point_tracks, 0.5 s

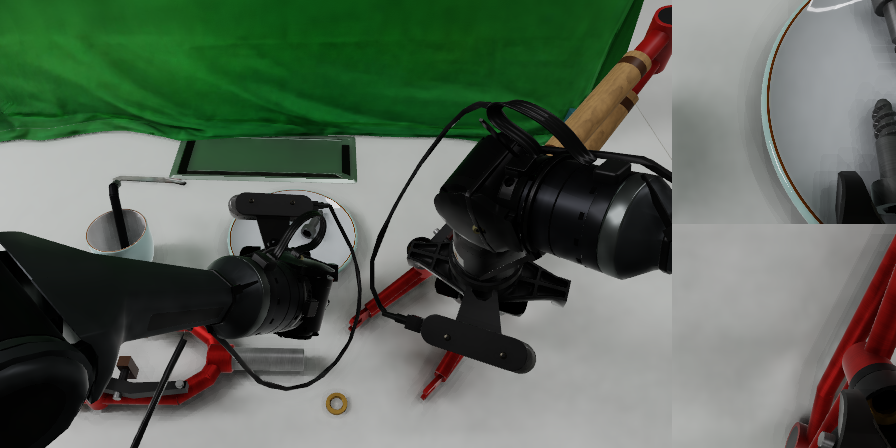R 155 79 513, 23 47 85, -90 -23 37, 33. L -85 52 634, -22 -3 97, 97 3 22, 32. Camera 536, 3 -67 -75
0: (485.5, 251.5, 0.411)
1: (507.7, 305.9, 0.503)
2: (457.6, 291.7, 0.523)
10: (281.2, 276.5, 0.517)
11: (290.8, 264.0, 0.640)
12: (250.7, 263.4, 0.628)

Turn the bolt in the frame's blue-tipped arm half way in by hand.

0: (496.8, 234.7, 0.382)
1: (510.4, 292.2, 0.479)
2: (459.1, 276.9, 0.495)
10: (283.2, 275.7, 0.520)
11: (284.5, 262.6, 0.641)
12: (261.0, 262.3, 0.634)
